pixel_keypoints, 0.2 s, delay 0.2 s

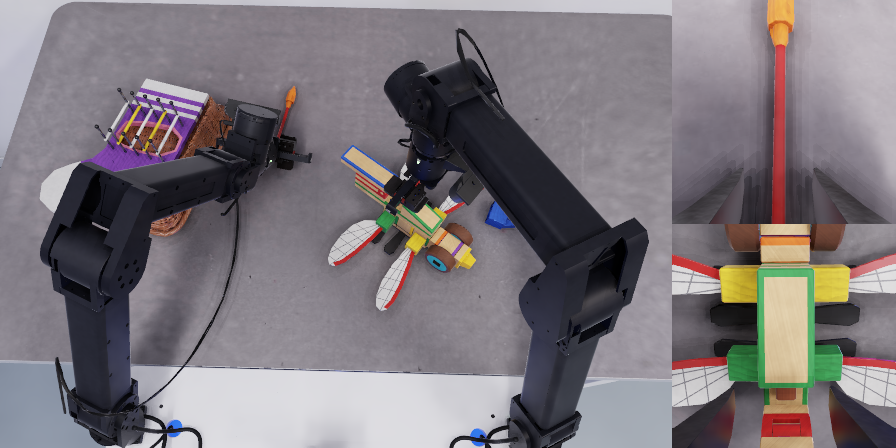R 124 -51 777, 0 40 92, -63 71 -31, 45. L -115 -156 951, 17 -36 92, 97 21 -10, 32. Camera 824, 0 -39 -92

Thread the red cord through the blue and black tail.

R593390500592429501566475499 L420400500452381500429374500
